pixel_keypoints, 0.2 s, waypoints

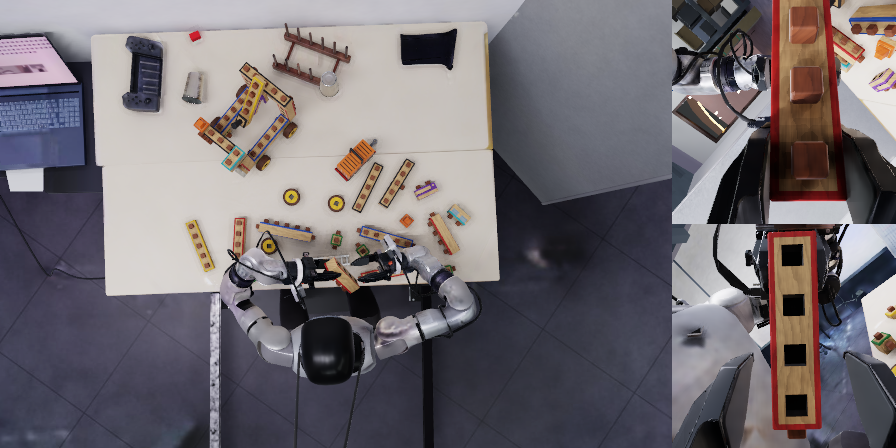R 59 125 1299, -95 21 -22, -30 -65 69, 51. L -3 117 1263, 91 1 41, -31 -66 69, 31. Camera 1505, 0 -5 -100

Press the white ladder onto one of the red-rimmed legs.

R563556499527588497517555501 L455570500498565492500572509
